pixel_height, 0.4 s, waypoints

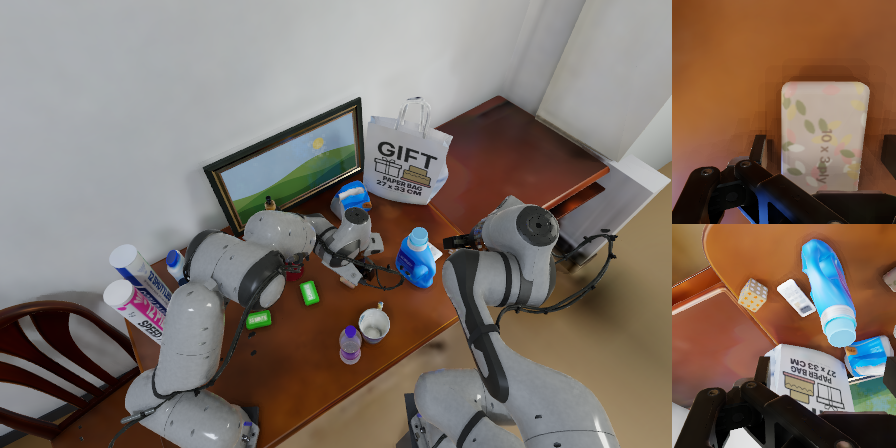R 309 826 510, -2 89 46, -100 2 -6, 89. L 30 1212 628, -2 100 -2, -80 0 60, 89. Camera 1222, -2 82 57, 100 3 0

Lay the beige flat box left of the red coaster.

L355273012502500498460
